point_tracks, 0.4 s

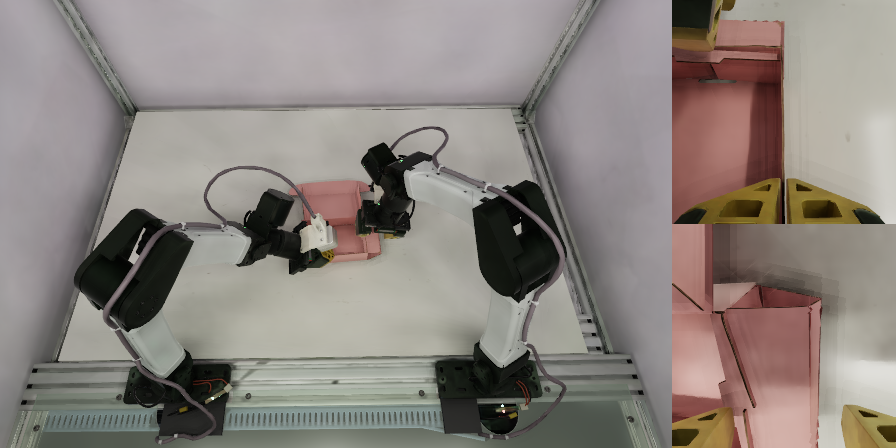R 91 22 912, -20 48 85, 98 8 18, 47. L -15 72 890, 80 25 55, 8 86 -50, 1. Camera 852, 0 -49 -87
0: (391.7, 206.8, 0.809)
1: (361.2, 232.6, 0.906)
2: (389.1, 234.7, 0.918)
10: (283.1, 244.2, 0.823)
11: (329.7, 260.0, 0.884)
12: (329.0, 251.4, 0.895)

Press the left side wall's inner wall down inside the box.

0: (402.7, 201.7, 0.797)
1: (359.6, 222.3, 0.882)
2: (386.4, 226.8, 0.909)
10: (283.1, 244.1, 0.823)
11: (329.7, 259.7, 0.885)
12: (329.1, 251.7, 0.895)
